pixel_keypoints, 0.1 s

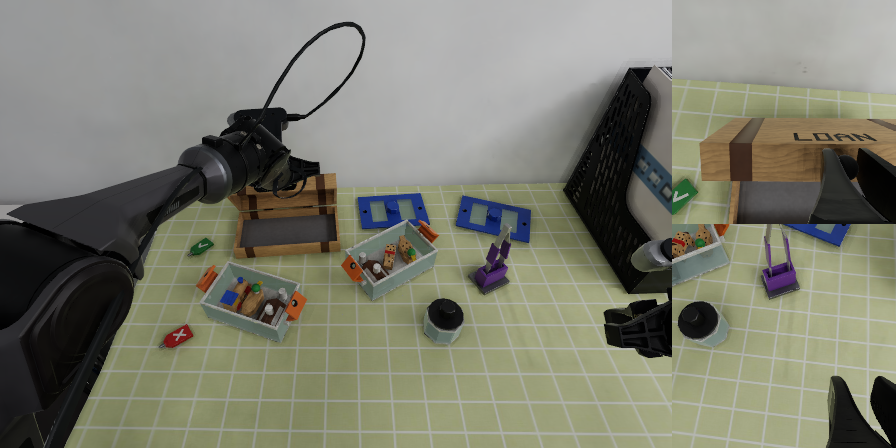R 333 108 433, -3 13 99, 100 -9 4, 21. L -98 -79 654, -2 2 100, 100 -7 2, 15. Camera 567, -3 -67 -74

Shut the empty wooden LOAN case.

R882666500770643500808638500 L433454485451469487438470487
